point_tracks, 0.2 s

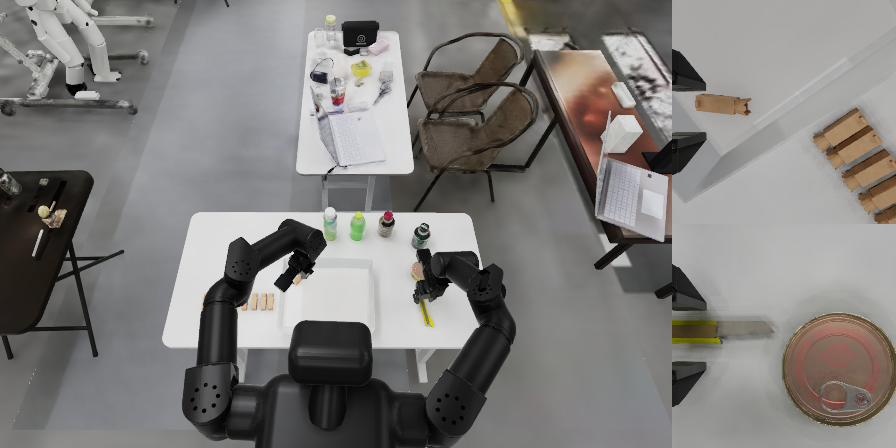R 325 278 1429, 0 53 85, 99 -13 8, 41. L -134 175 1413, -17 40 90, -80 -59 11, 34. Camera 1378, 0 -54 -84
0: (430.3, 286.1, 1.328)
1: (415.6, 300.2, 1.427)
2: (431.6, 297.8, 1.432)
10: (302.3, 261.6, 1.305)
11: (293.5, 267.2, 1.416)
12: (305.2, 276.1, 1.410)

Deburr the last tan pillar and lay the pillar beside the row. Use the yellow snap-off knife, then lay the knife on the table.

0: (430.2, 286.2, 1.328)
1: (415.5, 300.2, 1.427)
2: (431.7, 297.8, 1.432)
10: (304.1, 263.4, 1.317)
11: (294.9, 268.0, 1.429)
12: (305.9, 277.7, 1.423)
